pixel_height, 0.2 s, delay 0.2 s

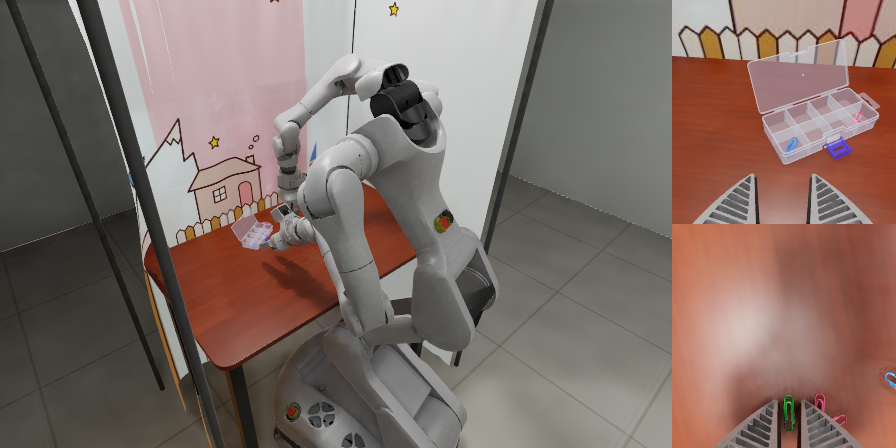R -164 908 1313, 0 100 0, 47 0 -88, 13. L -234 855 1135, -57 62 55, 70 0 72, 37. Base. Camera 923, 0 56 83, 100 0 0

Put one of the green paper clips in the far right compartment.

R293226014501500501487 L267243068500500500501 B500500500
